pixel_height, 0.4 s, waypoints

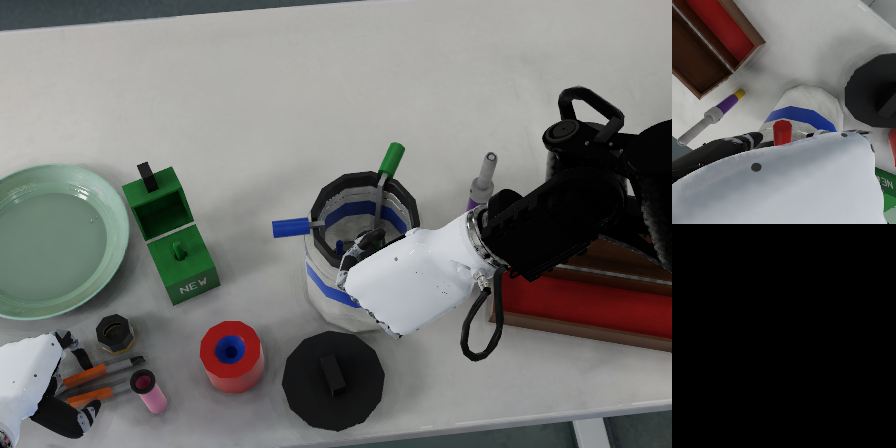R 73 746 341, 10 91 40, -75 33 -57, 44, tips -27 111 189, -31 177 207, -38 125 157, -59 130 148, -79 136 140. L -261 873 269, 51 85 16, -29 -1 96, 34, tips 9 111 196, 11 180 203, 23 127 151, 45 133 145, 66 138 140. Camera 888, 0 88 47, 100 0 0

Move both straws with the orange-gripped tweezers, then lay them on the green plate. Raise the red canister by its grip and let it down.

R411274141500500500456t501510495i499484497 L091385013500500500490t500503500i500496500
